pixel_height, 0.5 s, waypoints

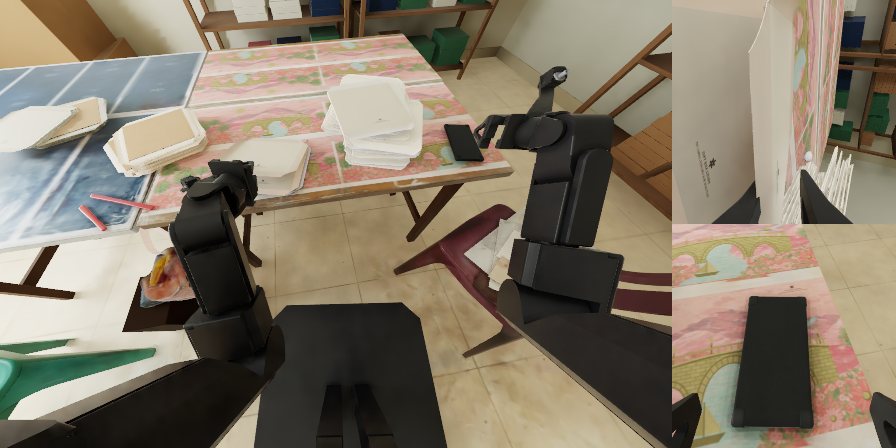R 400 306 426, 3 56 83, 100 0 -4, 99. L -214 333 341, 7 35 93, 2 -94 35, 18. Base. Camera 405, -1 88 48, 100 1 0

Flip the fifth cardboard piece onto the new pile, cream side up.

R498132099500500500501 L252168069489501501562 B500500500
